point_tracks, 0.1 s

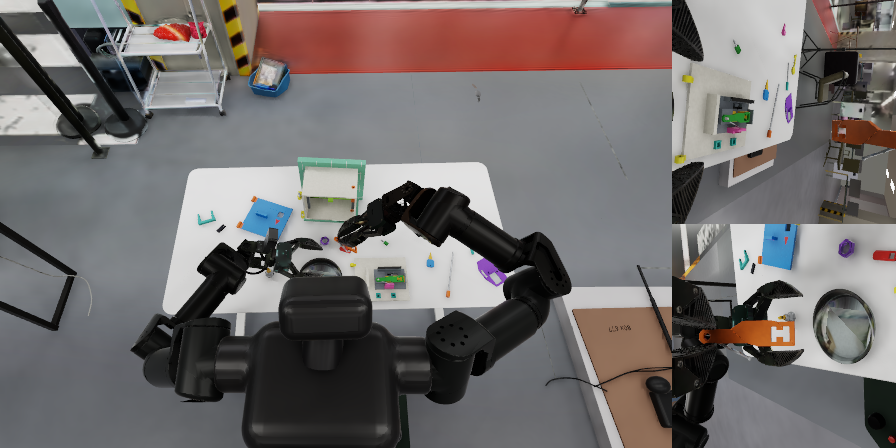R 13 39 1071, -73 41 55, 3 82 -57, 14. L -30 122 1228, 96 13 24, 4 82 -58, 88. Camera 1256, -1 -49 -87
0: (375.0, 220.1, 1.006)
1: (340.5, 232.9, 1.081)
2: (341.0, 243.1, 1.062)
10: (288.9, 258.6, 1.199)
11: (326.9, 277.9, 1.197)
12: (326.2, 248.1, 1.259)

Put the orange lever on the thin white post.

0: (376.2, 224.4, 1.021)
1: (345.6, 240.2, 1.101)
2: (346.0, 246.3, 1.090)
10: (294.2, 259.5, 1.202)
11: (331.7, 279.4, 1.202)
12: (331.0, 249.4, 1.264)
